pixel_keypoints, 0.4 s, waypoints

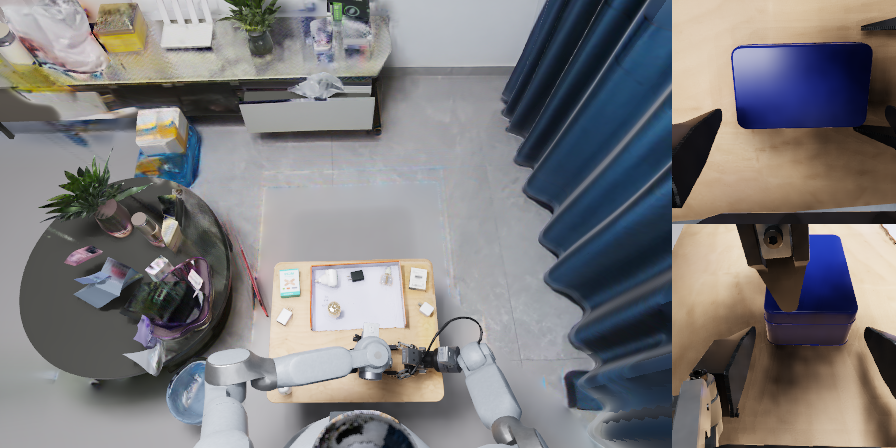R 145 430 1474, -87 15 47, 7 -90 43, 67. L 96 427 1449, 3 33 94, 100 6 -5, 98. Camera 1535, -2 -43 -90

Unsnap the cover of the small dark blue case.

R578704503541723505543685502 L532703508550709508512704508
